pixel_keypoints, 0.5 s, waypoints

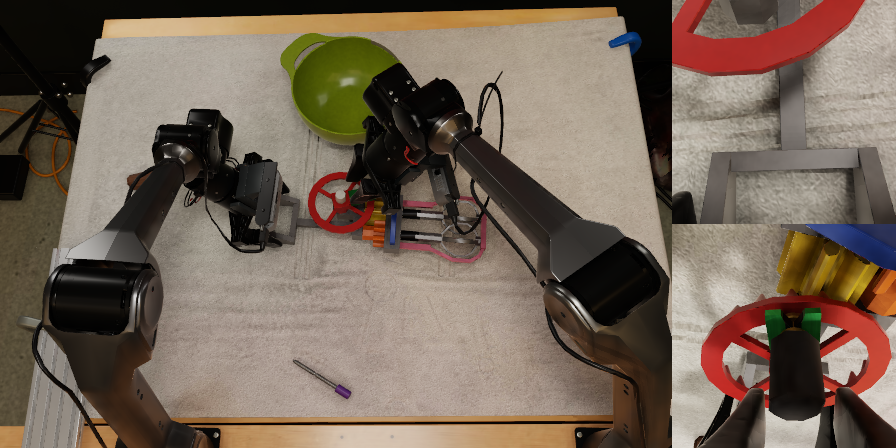R 31 -53 956, -44 41 80, 17 91 -38, 29. L -93 -13 1025, 56 35 75, -10 93 -37, 85. Camera 968, -7 -37 -93

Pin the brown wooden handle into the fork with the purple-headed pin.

R583362455535403463543453462 L374429477423527479433430481
